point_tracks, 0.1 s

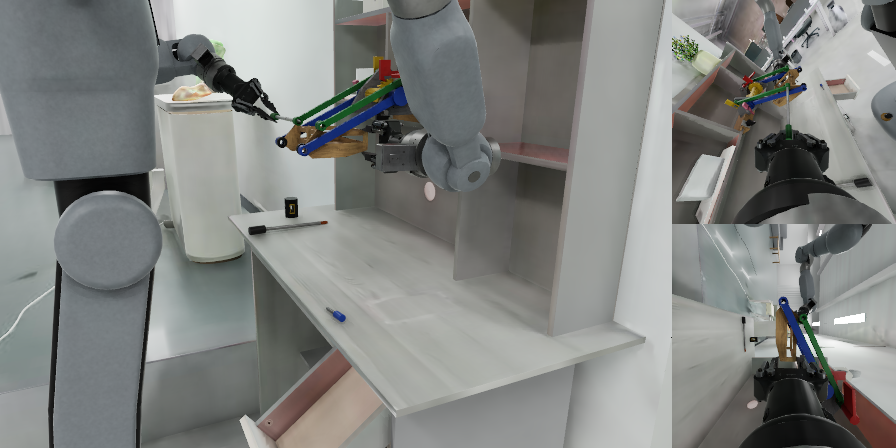R 56 -161 988, -40 -24 88, 2 -97 -26, 41. L -143 -255 1211, 74 59 -31, -64 77 -6, 15. Camera 410, 0 -96 -28
0: (395.9, 148.2, 0.882)
1: (364.2, 157.2, 0.996)
2: (365.1, 125.6, 0.980)
10: (241.8, 91.6, 1.248)
11: (271.5, 122.9, 1.210)
12: (280.9, 111.9, 1.212)

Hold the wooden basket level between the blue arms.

0: (395.8, 148.4, 0.883)
1: (364.5, 146.7, 0.991)
2: (364.8, 136.4, 0.986)
10: (242.3, 91.8, 1.241)
11: (274.3, 120.8, 1.204)
12: (279.7, 114.5, 1.205)
